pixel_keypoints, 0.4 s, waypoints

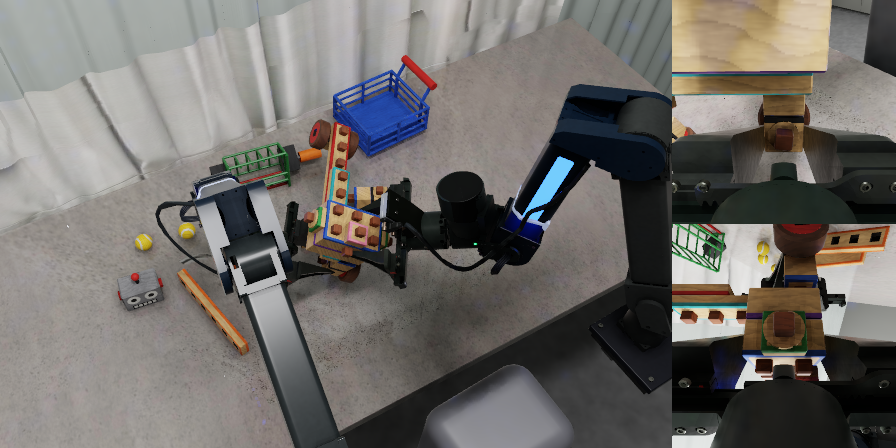R 30 16 1036, -94 5 34, -10 91 -41, 63. L -12 63 1112, 88 27 39, -10 91 -40, 31. Camera 1037, -1 -59 -81

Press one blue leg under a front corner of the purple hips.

R596510500522497494518534510 L428527500494564505495547494
